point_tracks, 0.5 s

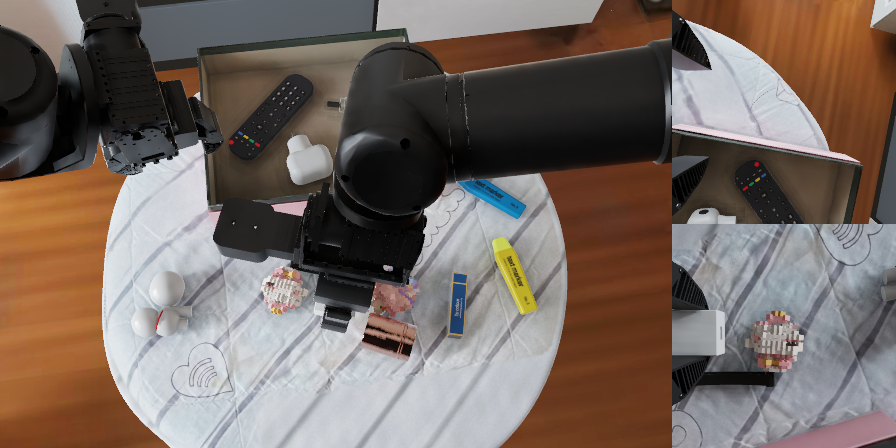R 2 86 730, -9 38 92, 18 -90 39, 36. L -187 -79 724, -8 14 99, 95 -29 12, 71. Camera 754, 0 -39 -92
0: (348.8, 266.0, 0.619)
1: (333.4, 322.6, 0.719)
2: (342.3, 276.1, 0.741)
10: (150.1, 122.6, 0.606)
11: (210.5, 143.2, 0.730)
12: (132.0, 165.4, 0.719)

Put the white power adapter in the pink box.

0: (358.7, 207.0, 0.589)
1: (343.4, 257.2, 0.696)
2: (348.3, 240.8, 0.704)
10: (121.5, 154.1, 0.595)
11: (190.2, 172.7, 0.718)
12: (108.5, 190.1, 0.709)
